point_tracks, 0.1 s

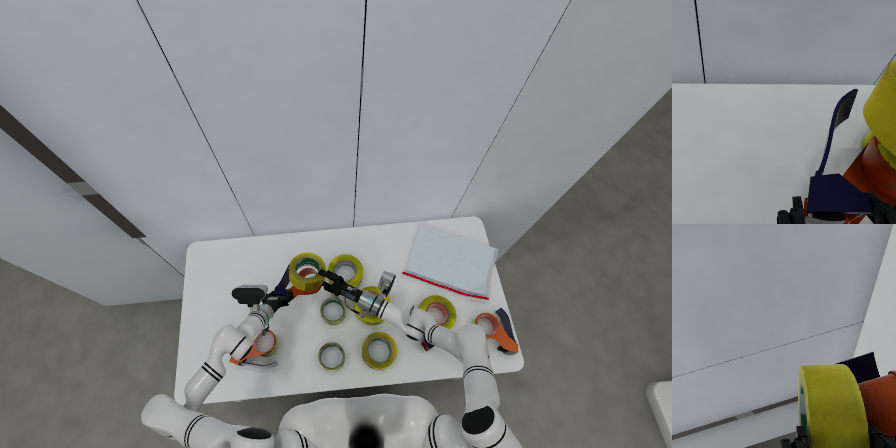R -43 176 1235, -88 -40 26, -7 65 76, 47. L -184 235 1272, 20 -20 96, 97 -6 -22, 51. Camera 1397, -2 -45 -90
0: (355.7, 295.0, 1.203)
1: (323.2, 272.5, 1.209)
2: (322.3, 283.7, 1.260)
10: (267.5, 309.3, 1.157)
11: (291.1, 294.2, 1.265)
12: (271.1, 294.7, 1.280)

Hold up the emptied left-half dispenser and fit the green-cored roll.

0: (355.7, 296.4, 1.213)
1: (323.0, 278.3, 1.237)
2: (322.9, 281.8, 1.253)
10: (267.5, 309.3, 1.157)
11: (285.2, 294.4, 1.269)
12: (276.8, 294.6, 1.276)
